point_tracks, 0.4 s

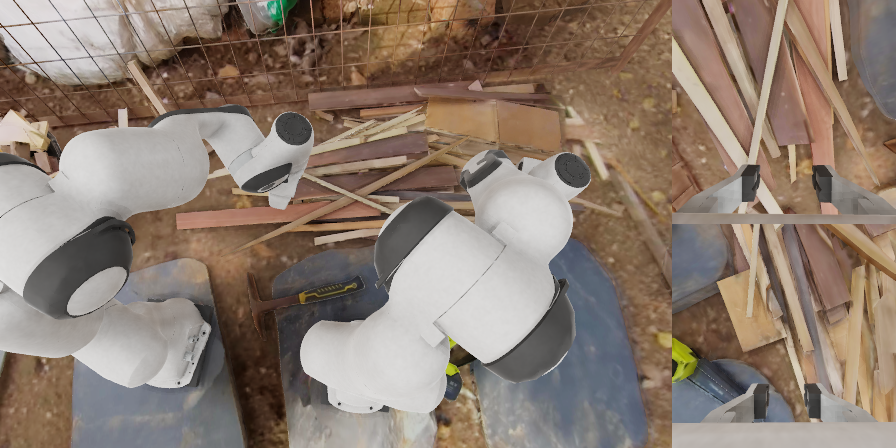R 418 -30 950, 1 23 97, 29 -93 22, 31. L -130 -125 986, -19 18 97, -19 96 -22, 45. Camera 1098, 0 -23 -97
0: (528.7, 197.3, 0.833)
1: (503.3, 221.4, 0.944)
2: (507.3, 202.4, 0.955)
10: (288.2, 158.8, 0.870)
11: (282.3, 187.0, 0.979)
12: (287.7, 163.4, 0.993)

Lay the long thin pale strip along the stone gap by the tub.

0: (528.7, 197.4, 0.833)
1: (503.3, 221.6, 0.944)
2: (507.3, 202.2, 0.956)
10: (314.8, 159.1, 0.877)
11: (307.5, 188.2, 0.985)
12: (315.7, 166.1, 1.001)
